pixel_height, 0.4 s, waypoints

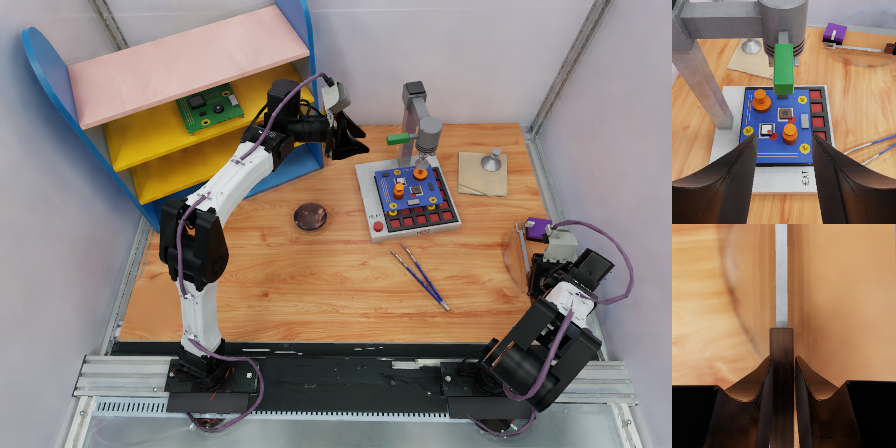R 440 924 390, 8 74 67, 99 0 -11, 16. L 32 672 627, 97 18 15, 15 0 -99, 41. Camera 966, -3 85 52, 100 4 0

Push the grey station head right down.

R535279047501499499484 L362140294500500500501
